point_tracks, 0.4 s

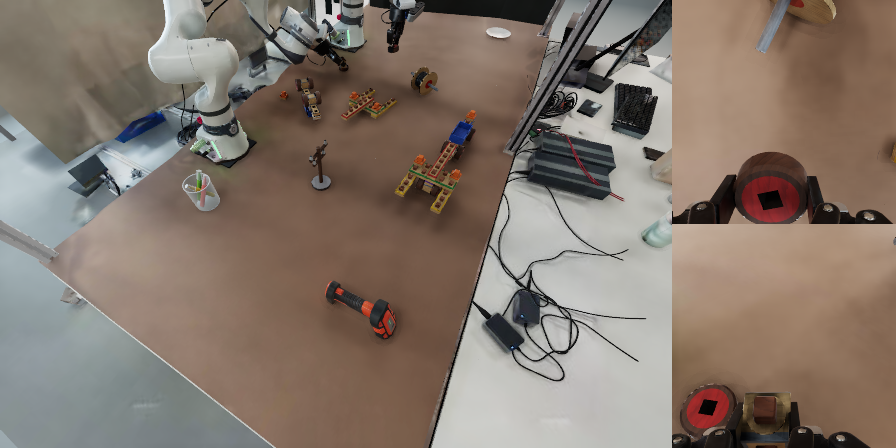R 31 -814 1401, 72 18 67, 34 76 -56, 32. L 269 -828 1303, 2 56 83, -52 72 -47, 52. Camera 765, -2 -56 -83
0: (324.3, 48.0, 1.320)
1: (340.3, 60.2, 1.415)
2: (343.9, 64.7, 1.386)
10: (397.7, 17.2, 1.204)
11: (390.1, 50.5, 1.287)
12: (396.5, 44.1, 1.320)

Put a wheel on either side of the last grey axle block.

0: (323.4, 48.3, 1.325)
1: (340.2, 61.4, 1.413)
2: (341.7, 63.2, 1.402)
10: (397.7, 17.2, 1.204)
11: (392.0, 48.6, 1.296)
12: (394.8, 45.8, 1.311)
